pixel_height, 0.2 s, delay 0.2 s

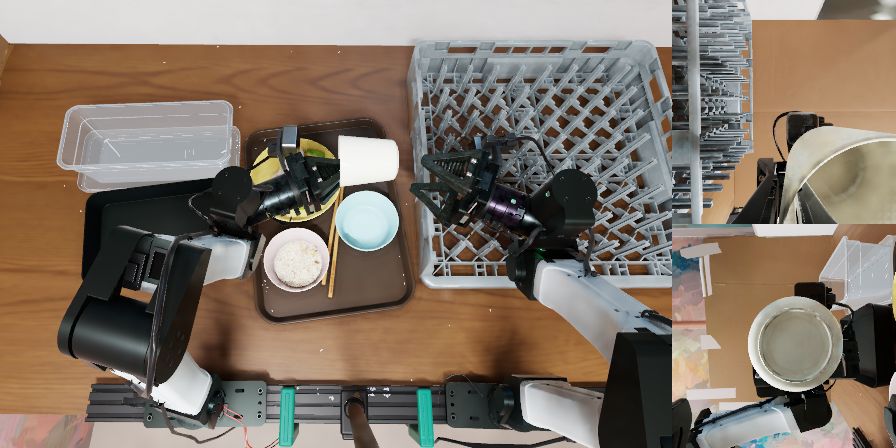R 128 556 261, -92 0 39, 0 100 -1, 91. L 18 594 296, 92 -4 39, -4 -100 0, 8. Camera 786, 0 95 32, 100 0 0

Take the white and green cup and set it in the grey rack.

R394165224499502500500 L348167191500500500492
